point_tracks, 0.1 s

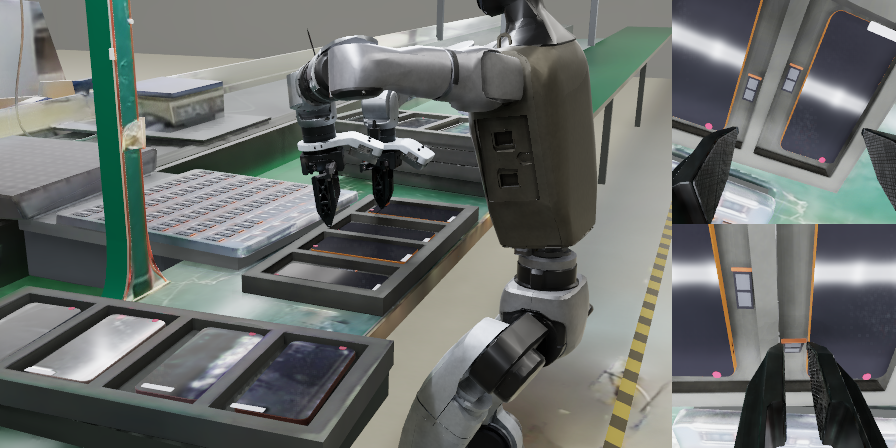R 84 -41 1465, 5 96 28, -41 27 -87, 13. L -4 -19 1232, 14 95 28, -8 29 -95, 80. Camera 451, 0 -96 -29
0: (381.8, 132.9, 1.431)
1: (387.2, 198.5, 1.479)
2: (380.4, 203.2, 1.450)
10: (321.3, 131.3, 1.199)
11: (330.5, 221.1, 1.185)
12: (336.1, 202.3, 1.280)

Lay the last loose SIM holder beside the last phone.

0: (381.2, 132.0, 1.430)
1: (385.6, 198.2, 1.475)
2: (379.8, 202.0, 1.451)
10: (321.3, 131.1, 1.199)
11: (330.5, 220.9, 1.185)
12: (335.9, 202.1, 1.280)
